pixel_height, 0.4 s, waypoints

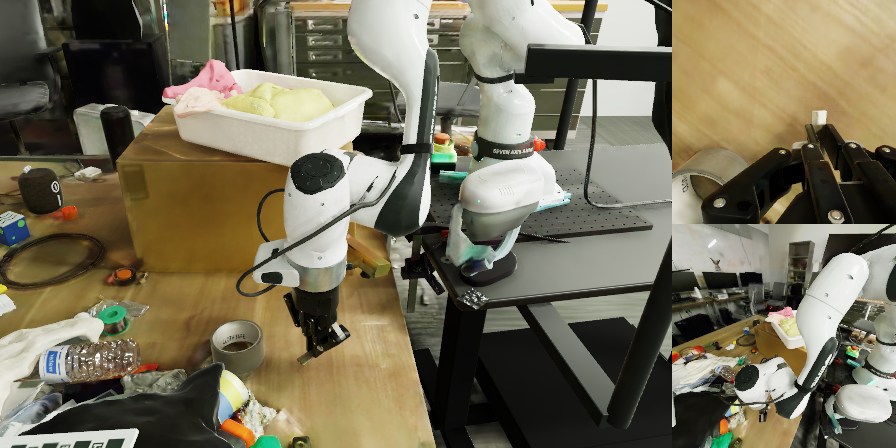R -34 607 652, -2 99 15, 68 13 -73, 14. Camera 659, 0 50 87, 100 0 0

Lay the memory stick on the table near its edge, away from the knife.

R333302064514554517486
